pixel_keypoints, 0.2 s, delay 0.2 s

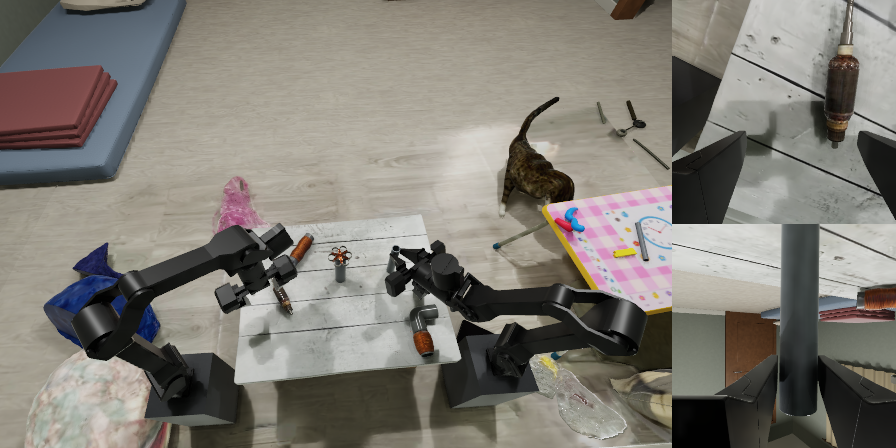R 163 80 907, -56 -43 71, -80 50 -33, 23. L -184 178 850, 0 56 83, 86 -43 29, 69. Camera 902, -1 -56 -83

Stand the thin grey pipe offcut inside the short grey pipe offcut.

R595581495571534501551555491 L417574500444592501410620499
